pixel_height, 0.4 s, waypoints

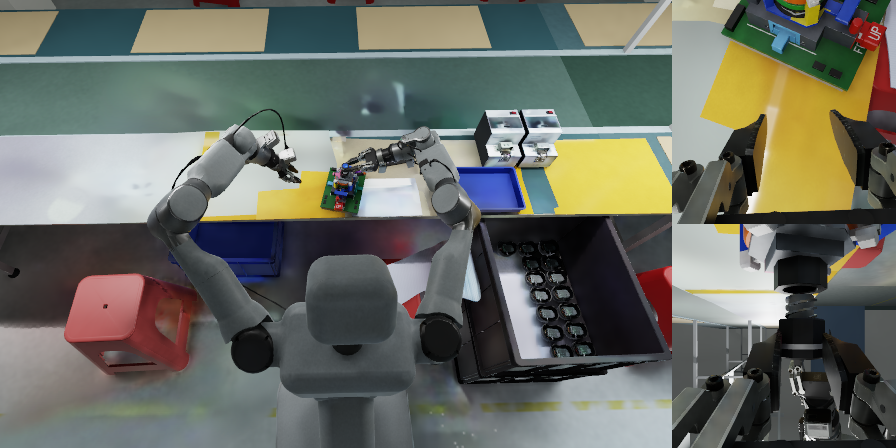R 36 1097 830, -92 38 -5, 6 0 -100, 28. L -143 1101 789, 48 86 17, 32 1 -95, 41. Camera 1257, 0 88 47, 100 0 0

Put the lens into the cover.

R346167158501499502486 L298177156500500500499
